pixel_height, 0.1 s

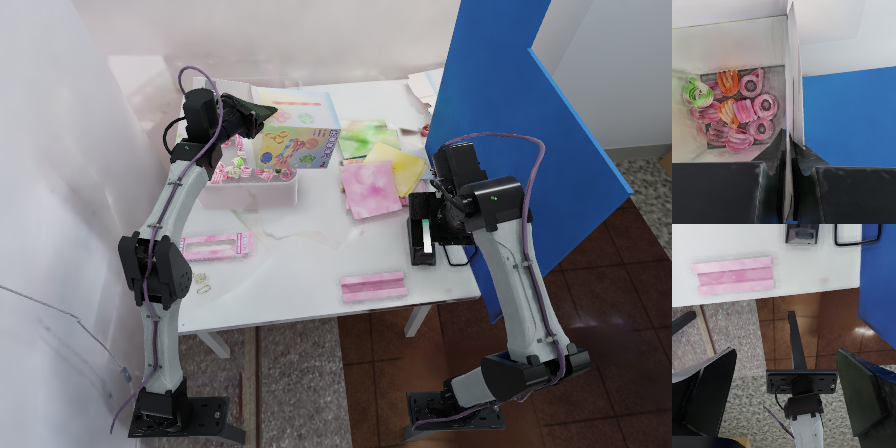R 209 673 390, 1 90 44, 100 -3 3, 87. L -157 648 739, 52 16 84, 28 -96 1, 3. Camera 976, 0 84 54, 100 0 0

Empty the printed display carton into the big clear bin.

R440241303 L261095342509493466497
